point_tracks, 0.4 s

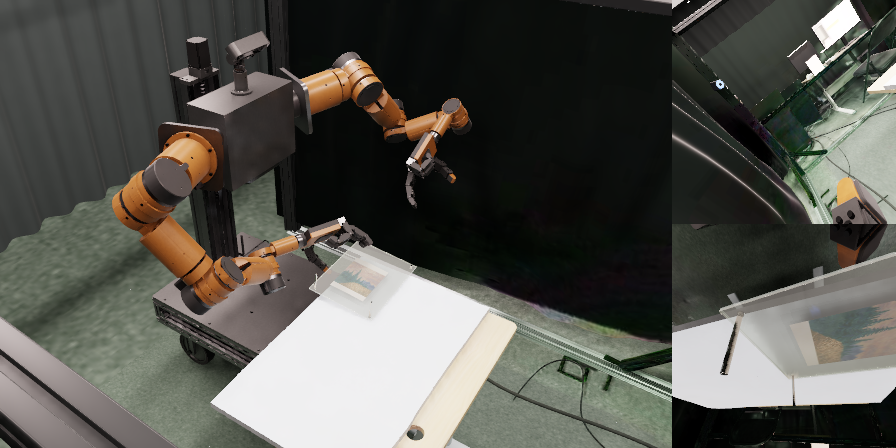R 20 134 2119, 41 90 10, -91 40 15, 131, tips -96 -51 165, -165 -191 134, -141 -214 131, -37 -90 43, -19 -109 35. L 406 -152 2296, 77 60 -21, -55 47 -69, 151, tips -94 46 167, -183 208 115, -159 232 111, -37 91 43, -19 109 35. Camera 1351, 0 -83 -56
0: (327.5, 231.3, 2.106)
1: (361.3, 254.0, 2.107)
2: (322.3, 270.6, 2.130)
3: (-0.096, -0.051, 0.165)
4: (-0.165, -0.191, 0.134)
5: (-0.141, -0.214, 0.131)
6: (-0.037, -0.090, 0.043)
7: (-0.019, -0.109, 0.035)
10: (417.7, 165.6, 2.322)
11: (433.0, 193.6, 2.238)
12: (452.5, 174.6, 2.355)
13: (-0.094, 0.046, 0.167)
14: (-0.183, 0.208, 0.115)
15: (-0.159, 0.232, 0.111)
16: (-0.037, 0.091, 0.043)
17: (-0.019, 0.109, 0.035)

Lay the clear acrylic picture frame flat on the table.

0: (327.3, 233.5, 2.112)
1: (360.9, 256.1, 2.113)
2: (322.2, 272.5, 2.136)
4: (-0.166, -0.192, 0.133)
5: (-0.142, -0.215, 0.130)
7: (-0.019, -0.110, 0.034)
14: (-0.183, 0.207, 0.115)
15: (-0.159, 0.231, 0.111)
16: (-0.037, 0.091, 0.042)
17: (-0.019, 0.109, 0.034)
